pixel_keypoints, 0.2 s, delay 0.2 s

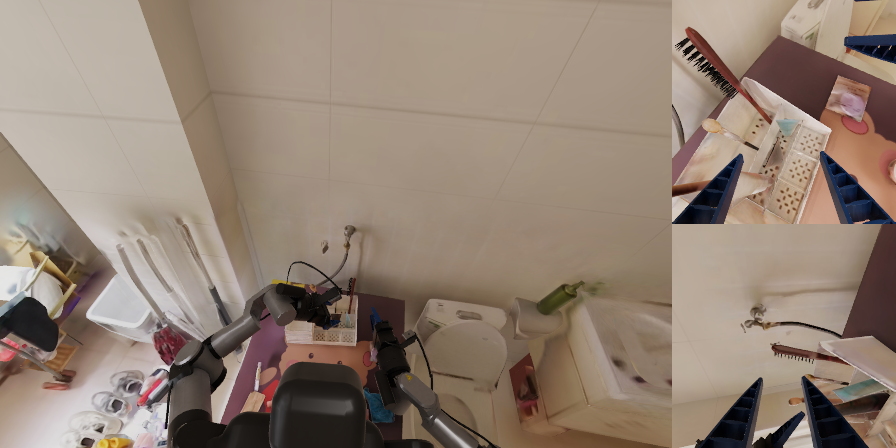R 127 315 1117, -21 -59 78, -1 80 60, 37. L -9 323 1158, 61 28 74, 41 69 -60, 69. Camera 1229, 3 -68 -73

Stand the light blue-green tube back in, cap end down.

R547679500537625497535642503 L462624474491647473480611480
